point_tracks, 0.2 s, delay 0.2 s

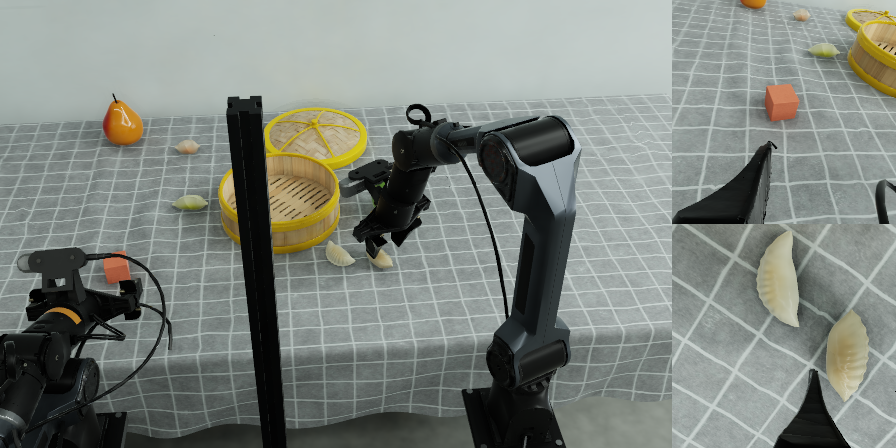R 80 34 1232, -14 64 75, 80 -38 47, 47. L -338 95 1062, 8 -24 97, 99 -10 -10, 100. Camera 862, 0 -77 -64
0: (398.3, 196.4, 1.141)
1: (368.1, 252.7, 1.216)
2: (399.0, 236.9, 1.247)
10: (64.9, 320.1, 0.945)
11: (141.1, 286.2, 1.055)
12: (61.4, 293.6, 1.068)

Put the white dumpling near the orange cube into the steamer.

0: (394.1, 210.4, 1.167)
1: (364.0, 264.0, 1.242)
2: (394.8, 248.2, 1.274)
